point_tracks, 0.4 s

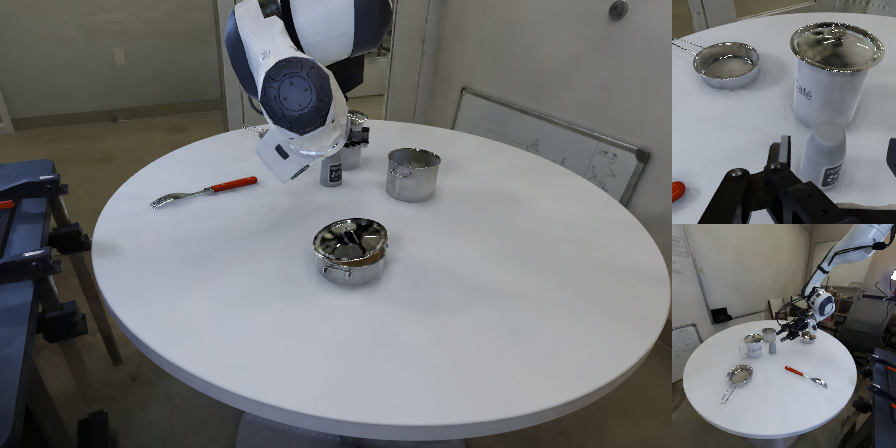R -10 -142 759, 8 -6 99, 100 6 -8, 70. Camera 361, 3 -86 -51
0: (322.3, 132.0, 0.640)
1: (304.2, 141.0, 0.763)
2: (356.0, 143.4, 0.756)

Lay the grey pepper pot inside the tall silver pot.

0: (319.0, 152.5, 0.637)
1: (302.9, 149.3, 0.759)
2: (354.8, 153.3, 0.751)
